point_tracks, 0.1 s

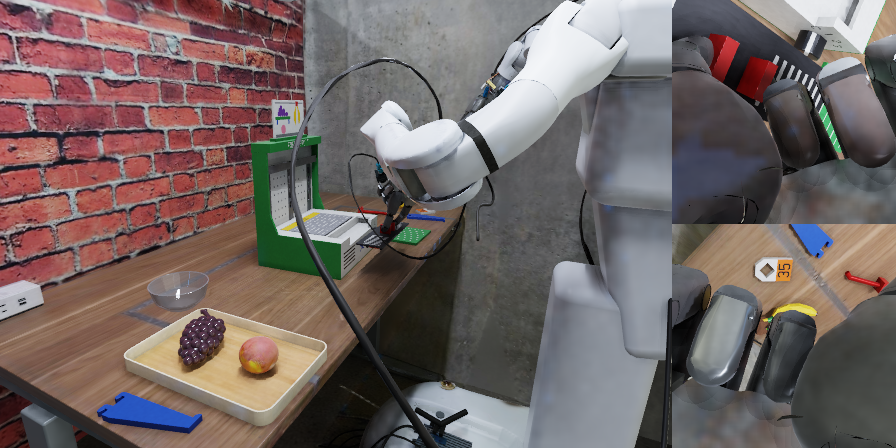R 454 -325 1421, -49 87 -5, -16 -14 -98, 94, tips -33 -104 249, -34 -216 249, -3 -137 150, 18 -140 143, 34 -152 127. L 135 4 1070, -48 76 44, 41 -24 88, 40, tips -48 141 239, -48 192 239, -19 146 142, 0 150 132, 19 159 122. Camera 418, 0 -96 -28
0: (479.9, 103.5, 1.426)
1: (461.6, 138.1, 1.476)
2: (466.4, 126.2, 1.365)
3: (-0.033, -0.104, 0.249)
4: (-0.034, -0.216, 0.249)
5: (-0.003, -0.137, 0.150)
6: (0.018, -0.140, 0.143)
7: (0.034, -0.152, 0.127)
10: (412.1, 189.8, 1.018)
11: (390.0, 222.8, 1.097)
12: (383.2, 228.4, 1.043)
13: (-0.048, 0.141, 0.239)
14: (-0.048, 0.192, 0.239)
15: (-0.019, 0.146, 0.142)
16: (0.000, 0.150, 0.132)
17: (0.019, 0.159, 0.122)

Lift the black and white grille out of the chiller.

0: (479.9, 103.5, 1.426)
1: (461.6, 138.1, 1.476)
2: (466.4, 126.3, 1.365)
10: (411.3, 201.6, 1.027)
11: (388.3, 236.3, 1.087)
12: (386.2, 238.5, 1.069)
